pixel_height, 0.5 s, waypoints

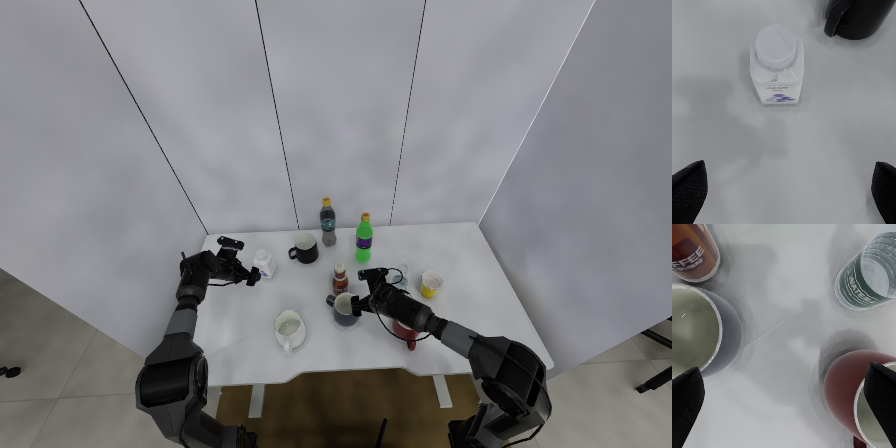R 99 754 391, 2 91 42, 99 -7 11, 99. L -312 717 483, 14 87 48, 96 1 -30, 99. Camera 891, -2 72 69, 100 3 0

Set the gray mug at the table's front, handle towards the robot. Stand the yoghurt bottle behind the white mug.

R348313123519508507501 L249264153498501499501
